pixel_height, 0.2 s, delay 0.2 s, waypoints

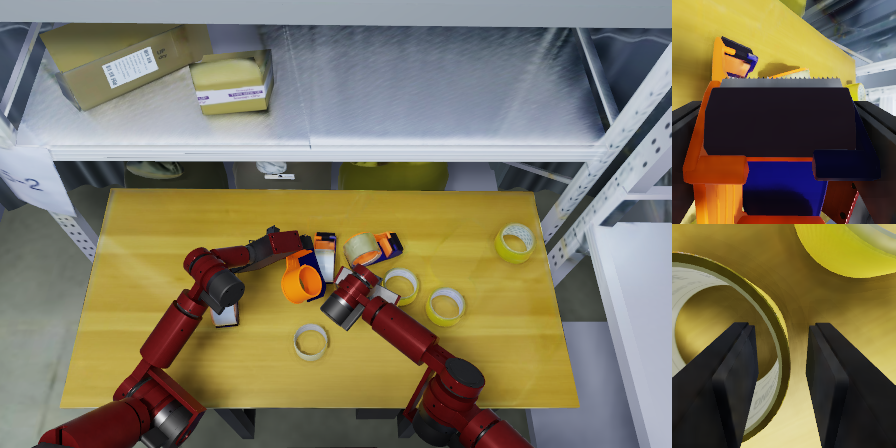R 107 1261 479, 10 98 18, 87 0 -49, 24. L -66 1112 551, 64 64 44, 70 -71 1, 58. Camera 1307, 2 88 48, 100 -2 0

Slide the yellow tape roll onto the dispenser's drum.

R368301046500500500476 L297247194500500500487
